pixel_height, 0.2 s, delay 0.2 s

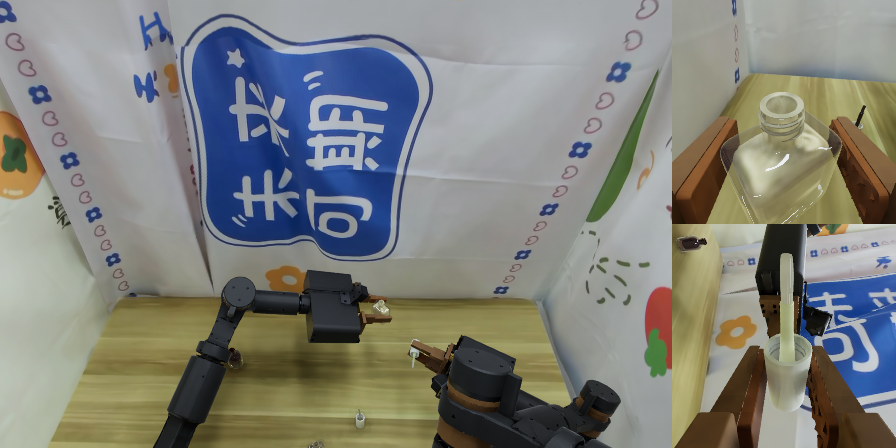R 128 724 453, -87 -11 48, 17 -98 8, 15. L 73 729 548, 96 26 11, 12 0 -99, 37. Camera 887, -2 68 74, 100 2 0

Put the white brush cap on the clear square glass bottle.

R409313221591492477485 L382309158500500500463
